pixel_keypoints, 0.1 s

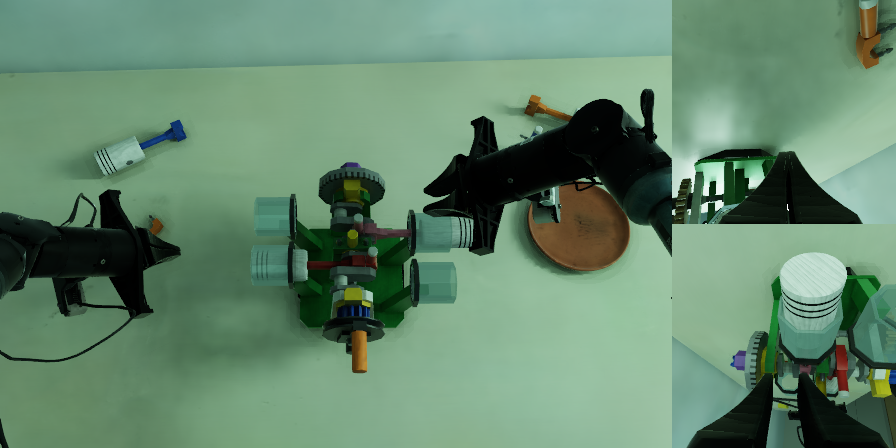R 124 -29 767, -62 23 75, -9 93 -37, 19. L -223 40 830, 52 5 85, -33 -91 25, 0. Camera 855, -1 -44 -90

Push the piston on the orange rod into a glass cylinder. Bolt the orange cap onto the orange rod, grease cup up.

R699395524623419527620456530 L234542515310528513315547513
